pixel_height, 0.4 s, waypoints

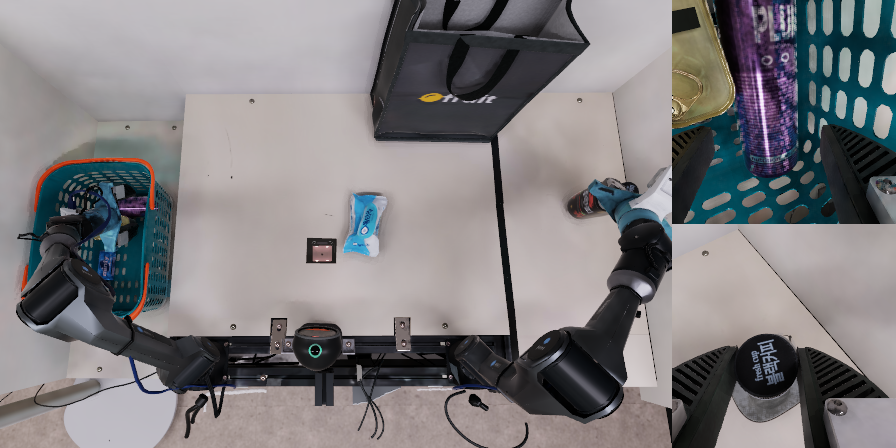R 580 784 230, 42 70 58, 81 -1 -58, 38. L -525 1011 251, 4 90 43, 5 -43 90, 73. Camera 1095, 0 98 21, 100 0 0

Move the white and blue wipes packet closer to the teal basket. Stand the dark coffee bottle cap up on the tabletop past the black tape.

R619195299500500501462 L140207040499493498499
